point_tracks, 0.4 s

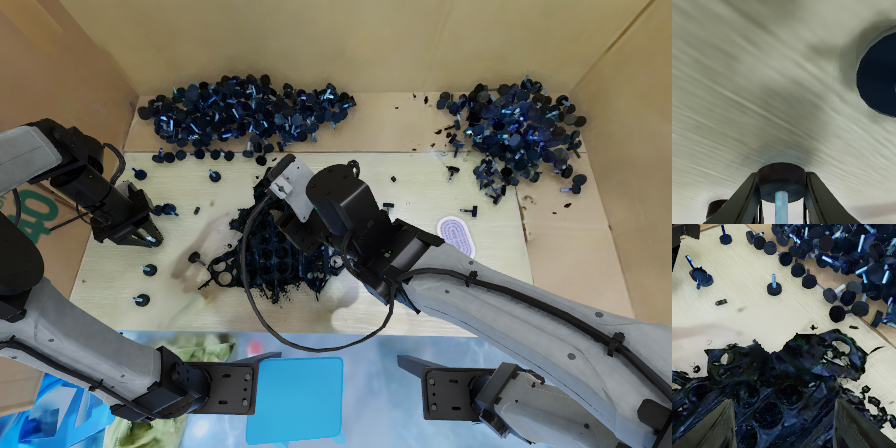R -82 -33 508, -67 -30 68, 61 -75 27, 49. L -373 29 622, 18 56 81, 80 -56 21, 23. Camera 607, -1 -34 -94
0: (335.2, 225.8, 0.426)
1: (272.8, 219.3, 0.498)
2: (299.9, 188.7, 0.517)
10: (105.1, 202.1, 0.524)
11: (161.5, 232.4, 0.626)
12: (141.9, 244.5, 0.617)

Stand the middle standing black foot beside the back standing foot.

0: (334.9, 225.4, 0.425)
1: (272.4, 218.8, 0.497)
2: (299.5, 188.2, 0.516)
10: (106.6, 204.2, 0.527)
11: (158.6, 237.5, 0.625)
12: (149.6, 243.2, 0.621)
